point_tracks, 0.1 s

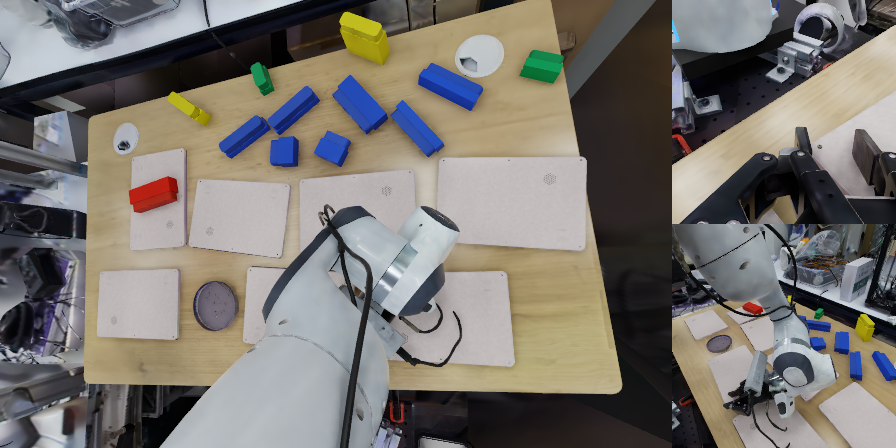R 22 253 673, -40 77 50, -73 -60 34, 37. Camera 700, -28 -10 -95
0: (373.9, 310.6, 0.613)
1: (357.2, 358.2, 0.663)
2: (336.7, 338.1, 0.682)

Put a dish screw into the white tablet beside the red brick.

0: (375.7, 313.4, 0.609)
1: (358.5, 361.7, 0.658)
2: (337.8, 341.0, 0.677)
